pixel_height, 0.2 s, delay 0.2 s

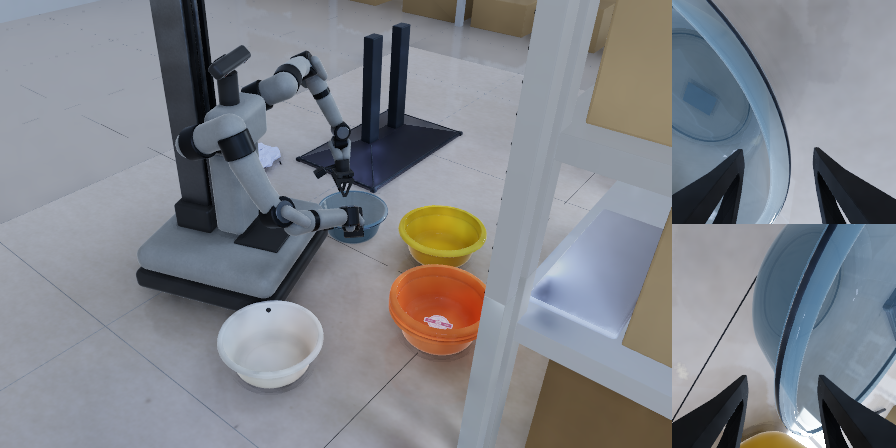R 66 1227 1764, 11 76 64, -4 -64 77, 45. L 28 1226 2009, 4 98 -19, -25 19 95, 45. Camera 1333, 0 56 83, 100 0 0

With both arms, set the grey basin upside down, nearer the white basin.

R355229104501501500501 L344192106500500499501
